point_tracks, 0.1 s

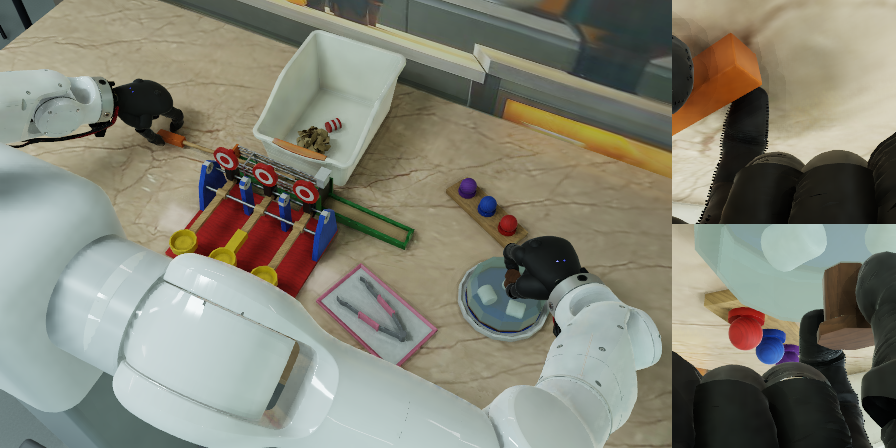R 279 89 1045, -46 33 83, -27 83 -48, 19, tips -23 -127 193, -18 -159 187, -18 -125 116, -7 -127 104, 11 -118 94. L -336 -176 1302, 35 69 63, 47 -71 52, 28, tips -11 136 206, -9 166 191, -20 130 109, -8 128 98, 9 125 91. Camera 964, 0 -59 -81
0: (567.2, 258.2, 0.946)
1: (512.5, 269.2, 1.054)
2: (509.0, 290.4, 1.035)
3: (-0.023, -0.127, 0.193)
4: (-0.018, -0.159, 0.187)
5: (-0.018, -0.125, 0.116)
6: (-0.007, -0.127, 0.104)
7: (0.011, -0.118, 0.094)
10: (134.2, 85.9, 1.226)
11: (174.2, 128.0, 1.315)
12: (159.6, 143.5, 1.290)
13: (-0.011, 0.136, 0.206)
14: (-0.009, 0.166, 0.191)
15: (-0.020, 0.130, 0.109)
16: (-0.008, 0.128, 0.098)
17: (0.009, 0.125, 0.091)

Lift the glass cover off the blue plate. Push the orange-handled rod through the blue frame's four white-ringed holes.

0: (566.3, 259.0, 0.947)
1: (510.8, 275.2, 1.051)
2: (508.9, 286.2, 1.041)
10: (134.0, 86.7, 1.228)
11: (169.8, 133.1, 1.309)
12: (163.7, 139.6, 1.299)
13: (-0.005, 0.143, 0.202)
14: (-0.006, 0.159, 0.188)
